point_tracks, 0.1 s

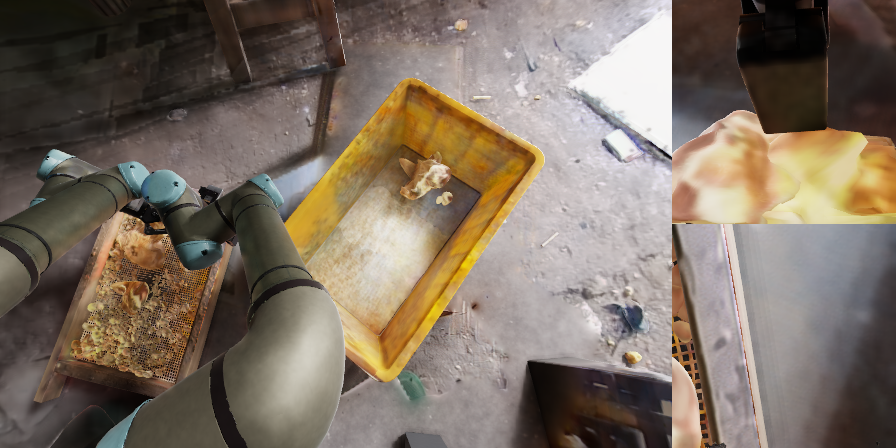R -316 41 880, 4 35 94, 93 33 -16, 60. L -417 -2 880, 65 41 64, -37 91 -20, 31. Camera 967, -6 -26 -96
0: (204.9, 223.8, 0.767)
1: (211.0, 234.0, 0.886)
2: (235.8, 243.5, 0.873)
10: (142.8, 204.3, 0.804)
11: (183.4, 231.7, 0.875)
12: (191.7, 215.3, 0.885)

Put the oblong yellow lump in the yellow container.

0: (205.9, 222.9, 0.745)
1: (211.0, 232.1, 0.864)
2: (236.0, 243.4, 0.853)
10: (142.6, 200.1, 0.782)
11: (183.0, 229.3, 0.854)
12: (192.1, 213.1, 0.864)
